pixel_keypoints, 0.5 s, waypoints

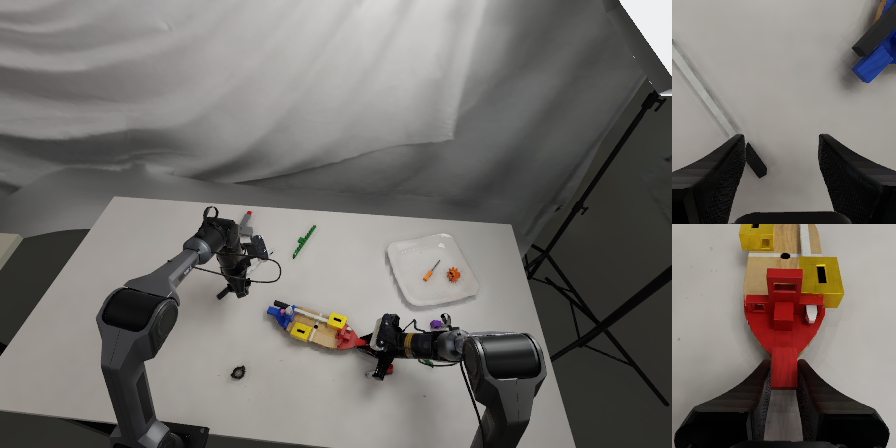R 71 307 906, -74 19 65, 34 -72 60, 18. L -252 156 947, 2 64 77, 36 71 -60, 56. Camera 919, 3 -64 -77

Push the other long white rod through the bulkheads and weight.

R568681500526686505529673495 L376548501393599509380574493
